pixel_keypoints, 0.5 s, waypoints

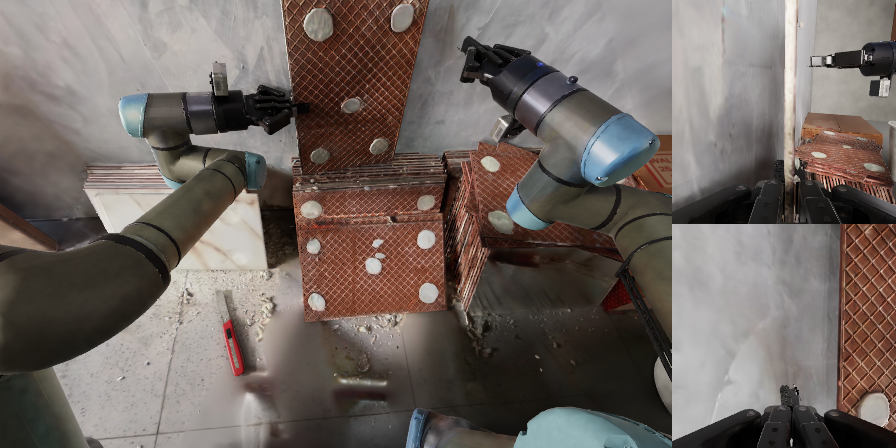R 234 -312 543, -35 -75 55, -94 29 -20, 0. L -68 -241 634, 96 -15 23, 25 81 -53, 9. Camera 858, 3 -52 -85

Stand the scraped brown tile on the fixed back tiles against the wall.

R680289495643235499625240493 L408335499470333503465317511
